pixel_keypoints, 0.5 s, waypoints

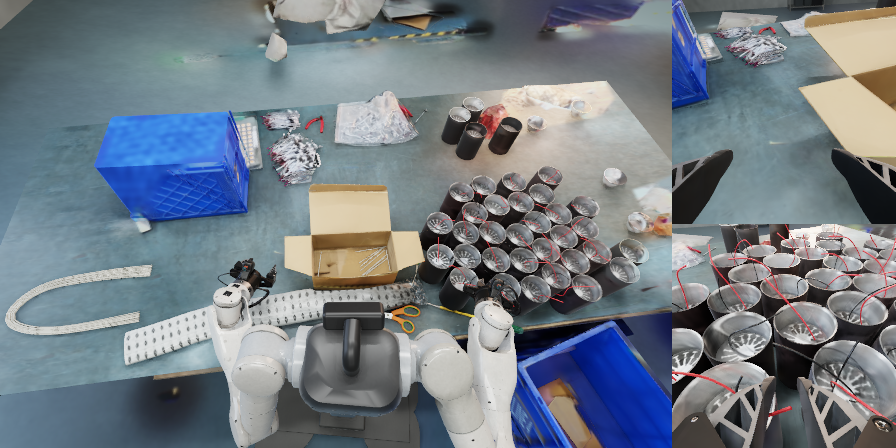R 491 197 1149, 32 -35 88, 92 35 -19, 20. L -258 143 1217, 23 -39 89, 96 26 -14, 82. Camera 1288, 0 -51 -86

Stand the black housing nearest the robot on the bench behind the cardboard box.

R640605529635576528650587522
